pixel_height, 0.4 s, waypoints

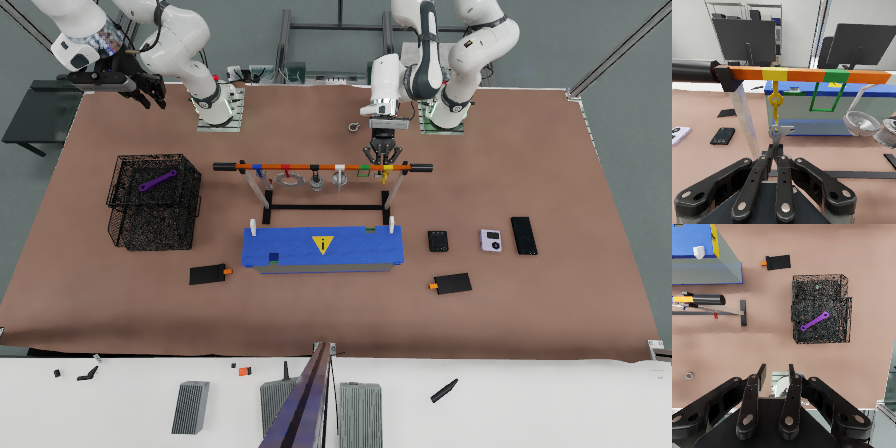R -501 612 551, 0 100 0, -100 0 2, 40. L 159 826 457, 0 55 -83, -100 -1 0, 11. Camera 1050, 0 95 31, 100 0 0

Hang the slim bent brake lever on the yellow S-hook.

R155104438500500500501 L381174220500499500490
